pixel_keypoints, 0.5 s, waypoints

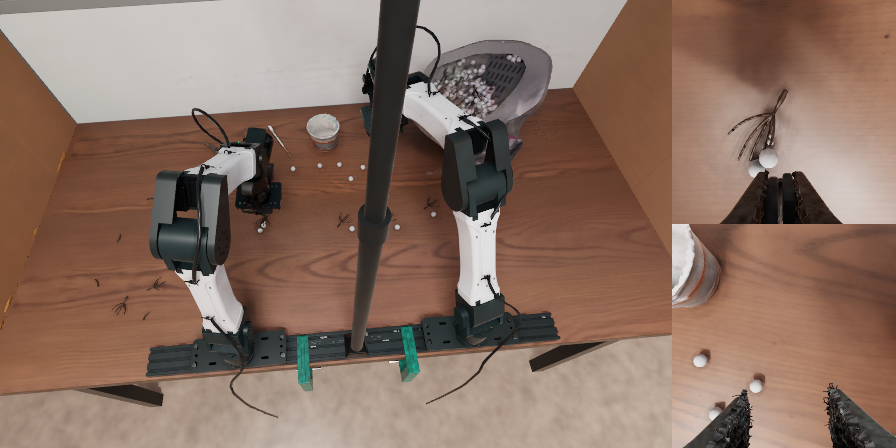R 105 -252 992, -12 4 99, 96 -27 12, 33. L -181 -33 967, -3 39 92, 100 1 3, 2. Camera 879, -2 -51 -86

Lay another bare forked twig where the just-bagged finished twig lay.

R538374576518402564537392568 L453452509463486506457483509
